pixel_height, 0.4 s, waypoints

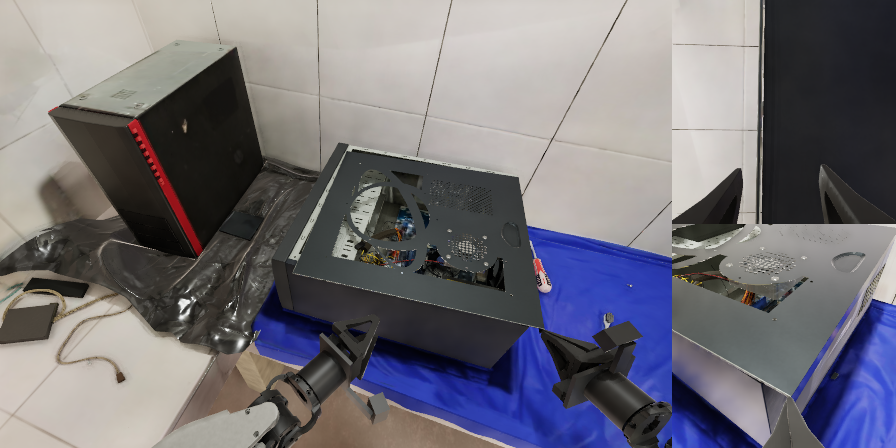R 351 527 237, -27 34 90, 96 0 29, 0. L 62 539 256, 72 7 69, -2 100 -8, 47. Base. Head 14 46. Camera 724, 0 73 68, 100 0 0

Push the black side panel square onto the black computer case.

R549335199501501500500 L372330185500500500501 B500500500
